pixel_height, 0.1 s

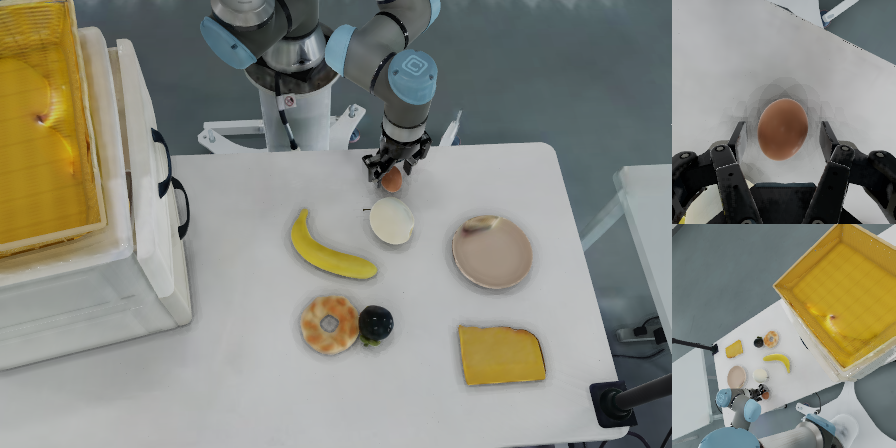R 139 969 606, 0 100 -1, 89 0 46, 67. Camera 999, 2 89 45, 100 -3 0

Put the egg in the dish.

R392177026500500500499
